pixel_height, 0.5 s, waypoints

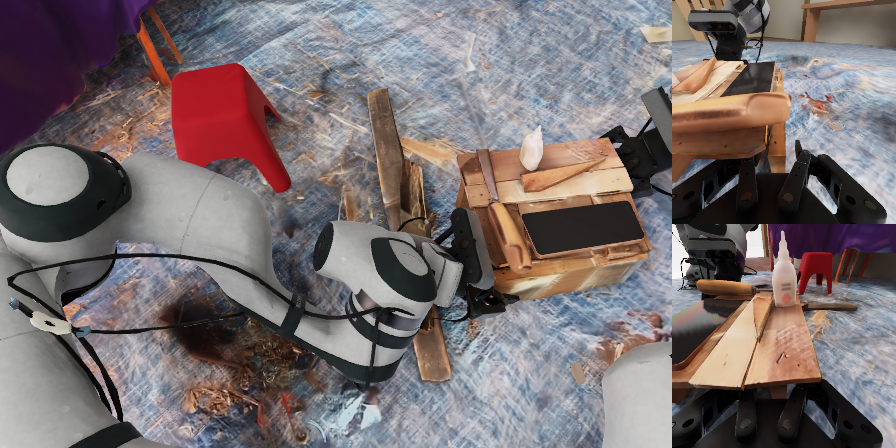R 392 794 538, -83 55 -7, -8 0 100, 55. L 223 796 340, 83 56 6, 8 -1 -100, 56. Camera 856, -7 86 51, 100 8 0

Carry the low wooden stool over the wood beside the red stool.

R582179061501501500501 L506283060500500500499
